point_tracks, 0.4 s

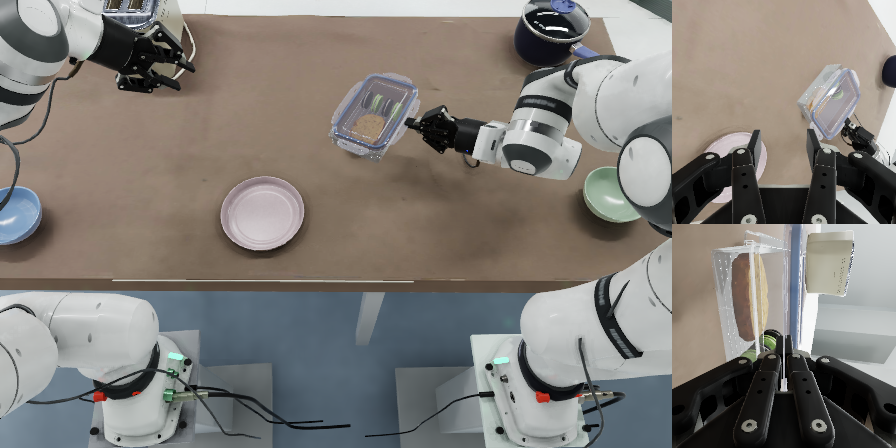R 169 -227 1038, -85 -31 43, -22 -54 -81, 4. L -284 -273 849, 58 12 80, 71 -56 -43, 45. Camera 911, 1 -45 -89
0: (462.6, 135.2, 0.986)
1: (411.5, 126.9, 1.047)
2: (410.6, 119.3, 1.028)
10: (119.1, 47.9, 0.752)
11: (191.8, 63.2, 0.835)
12: (171.9, 87.8, 0.863)

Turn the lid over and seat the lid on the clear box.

0: (459.2, 131.2, 0.991)
1: (408.1, 121.8, 1.048)
2: (407.5, 115.4, 1.031)
10: (119.0, 48.1, 0.752)
11: (191.8, 63.1, 0.835)
12: (171.9, 87.9, 0.863)
